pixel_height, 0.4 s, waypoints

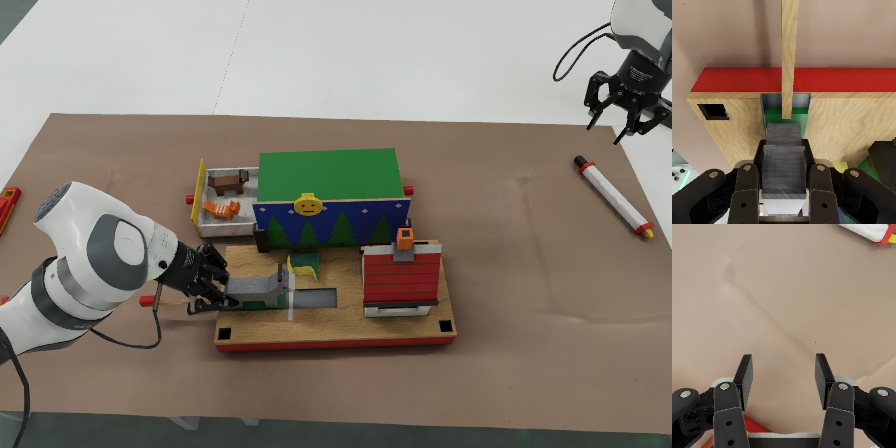R 509 563 608, 0 100 0, 68 -1 -74, 51. L -194 740 358, 52 86 3, -4 -1 100, 33. Camera 827, 0 82 57, 100 0 0

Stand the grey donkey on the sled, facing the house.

R605131263500500500501 L234293085499500499467
